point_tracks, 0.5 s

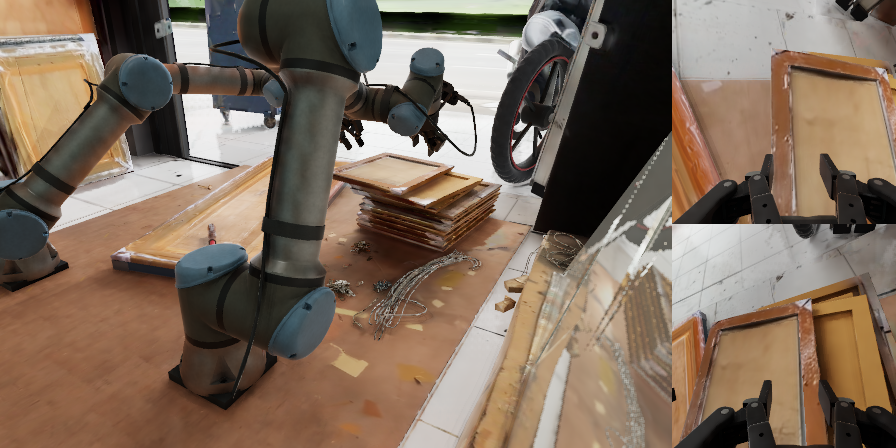R 244 -214 1254, 16 45 88, 71 56 -42, 50. L 59 -250 1420, 51 74 43, 69 -6 -72, 49. Camera 575, 0 -91 -41
0: (423.7, 119.1, 1.149)
1: (413.5, 141.3, 1.269)
2: (433.3, 153.5, 1.239)
10: (335.2, 112.9, 1.368)
11: (362.8, 143.0, 1.395)
12: (347.1, 147.0, 1.445)

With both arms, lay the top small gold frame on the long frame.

0: (424.5, 125.5, 1.160)
1: (414.2, 146.9, 1.280)
2: (434.0, 159.3, 1.250)
10: (336.9, 116.1, 1.377)
11: (364.2, 146.0, 1.403)
12: (348.5, 149.9, 1.454)
